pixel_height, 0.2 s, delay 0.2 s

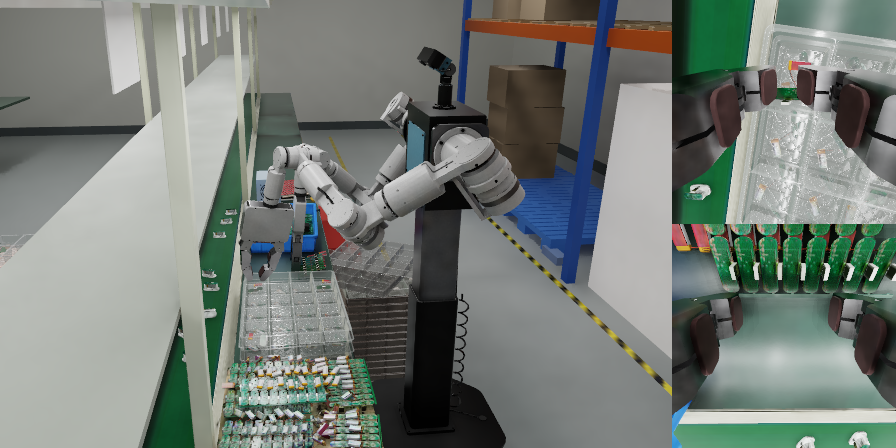R -161 938 2116, -10 100 -1, 7 -1 -100, 101. L -268 841 1791, -24 95 18, 95 18 27, 29. Camera 955, 0 34 94, 100 0 0

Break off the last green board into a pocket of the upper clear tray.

R295264017500500500500 L255265160499500500505
